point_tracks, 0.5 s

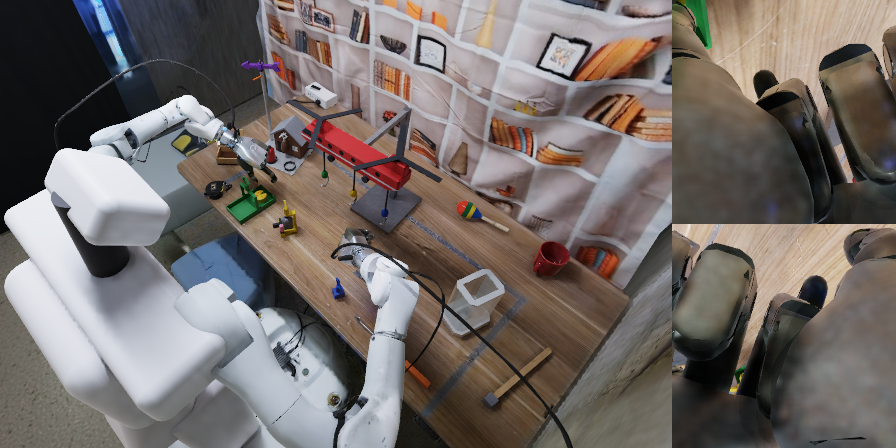R 72 75 1202, 45 -6 89, 73 60 -33, 22, tips -41 -145 241, -40 -175 241, -18 -139 143, 9 -133 147, 29 -139 138. L -254 -156 1504, 17 62 77, 97 1 -22, 49, tips -17 145 234, -17 203 233, 1 151 133, 23 148 131, 42 154 122. Camera 1185, 0 -60 -80
0: (343.1, 256.0, 1.095)
1: (356.0, 246.0, 1.209)
2: (367.0, 255.1, 1.195)
3: (-0.041, -0.145, 0.241)
4: (-0.040, -0.175, 0.241)
5: (-0.018, -0.139, 0.143)
6: (0.009, -0.133, 0.147)
7: (0.029, -0.139, 0.138)
10: (253.5, 154.9, 1.412)
11: (273.5, 179.9, 1.496)
12: (255.3, 180.3, 1.511)
13: (-0.017, 0.145, 0.234)
14: (-0.017, 0.203, 0.233)
15: (0.001, 0.151, 0.133)
16: (0.023, 0.148, 0.131)
17: (0.042, 0.154, 0.122)

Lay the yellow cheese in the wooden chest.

0: (343.0, 256.0, 1.095)
1: (355.6, 245.7, 1.209)
2: (367.2, 255.3, 1.195)
3: (-0.041, -0.146, 0.241)
10: (252.9, 159.5, 1.411)
11: (270.9, 185.5, 1.497)
12: (251.8, 184.3, 1.511)
13: (-0.017, 0.146, 0.234)
14: (-0.017, 0.202, 0.233)
